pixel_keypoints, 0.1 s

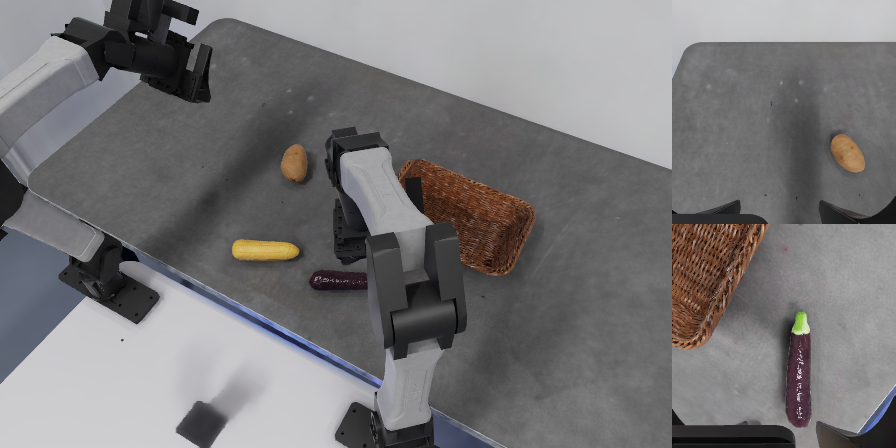R 16 37 933, 17 51 84, 0 86 -52, 63. L -276 -250 989, 35 -13 93, 87 41 -27, 74. Camera 895, 0 -59 -81

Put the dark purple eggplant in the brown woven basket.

R495484509507517504507571502 L312292500
